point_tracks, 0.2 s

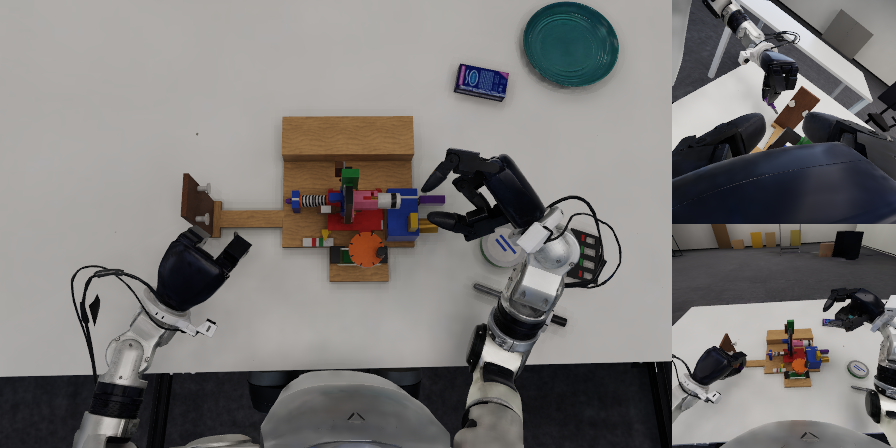R 114 -26 585, -95 24 17, -29 -90 -33, 27, tips -20 63 119, -20 106 119, -53 46 56. L -153 44 736, 35 -29 89, 70 -55 -45, 11, tips 5 74 121, 11 102 120, 51 52 62. Camera 832, 0 -22 -98
0: (533.5, 176.3, 0.565)
1: (435.5, 220.0, 0.593)
2: (426.6, 184.0, 0.577)
3: (-0.020, 0.063, 0.119)
4: (-0.020, 0.106, 0.119)
5: (-0.053, 0.046, 0.056)
10: (184.8, 285.3, 0.629)
11: (240.7, 247.6, 0.729)
12: (228.1, 258.5, 0.743)
13: (0.005, 0.074, 0.121)
14: (0.011, 0.102, 0.120)
15: (0.051, 0.052, 0.062)

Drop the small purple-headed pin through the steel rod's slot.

0: (480.2, 184.4, 0.600)
1: (401.0, 244.6, 0.614)
2: (385.1, 214.3, 0.606)
3: (-0.020, 0.062, 0.119)
10: (204.5, 271.4, 0.605)
11: (278.7, 246.2, 0.689)
12: (271.2, 252.3, 0.702)
